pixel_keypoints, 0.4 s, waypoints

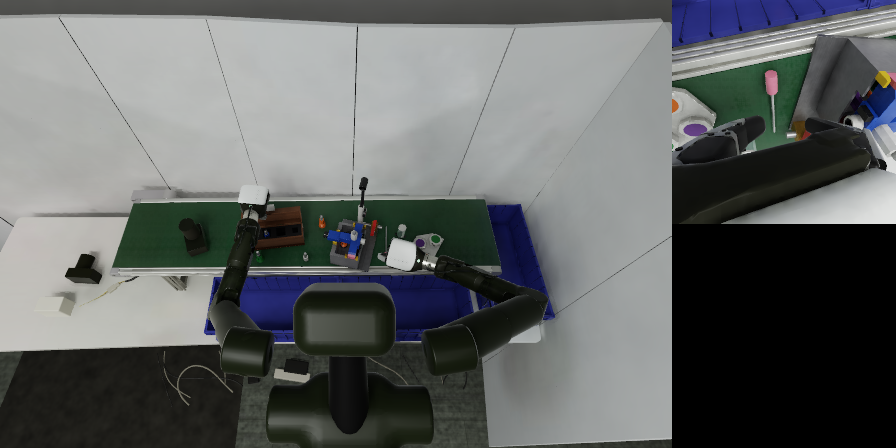R 189 110 1264, -15 1 99, -97 -17 -15, 35, tips -6 120 172, -8 174 178, -15 118 112, -34 121 109, -54 124 107. L -255 -59 1347, 6 26 96, 12 -96 25, 52, tips 6 118 171, 9 190 173, 20 125 109, 38 127 108, 58 129 106. Camera 1270, -2 -51 -86

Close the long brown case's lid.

R567552500564550501546546500t500500500i500500500l500500500 L424469523434468522431500521t500500500i500500500
